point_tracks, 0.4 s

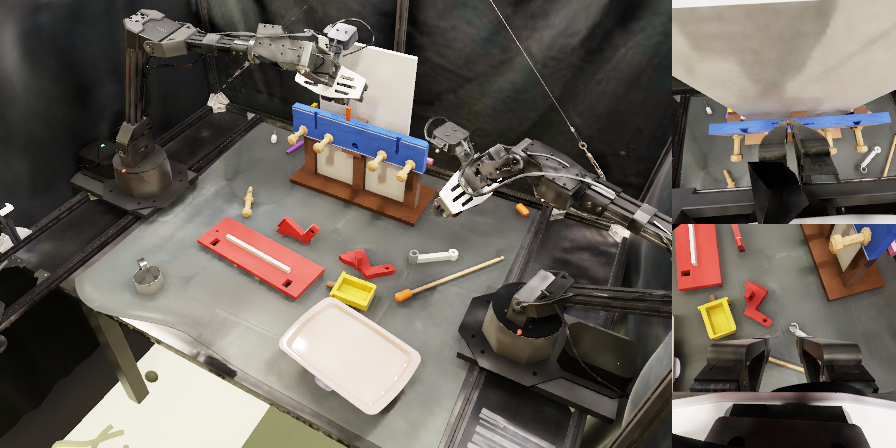R 196 -31 983, -39 31 87, 72 -49 50, 24. L 21 -271 1160, 36 11 93, 87 33 -38, 0. Camera 855, 0 -74 -68
0: (482.1, 182.7, 0.879)
1: (434.0, 212.7, 0.972)
2: (448.6, 201.6, 0.994)
10: (324.7, 80.7, 1.049)
11: (349.6, 101.5, 1.156)
12: (341.6, 99.3, 1.164)

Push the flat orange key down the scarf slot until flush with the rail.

0: (482.2, 182.8, 0.879)
1: (433.9, 212.9, 0.972)
2: (448.8, 201.4, 0.994)
10: (327.8, 81.4, 1.054)
11: (351.8, 101.9, 1.162)
12: (343.9, 99.7, 1.169)
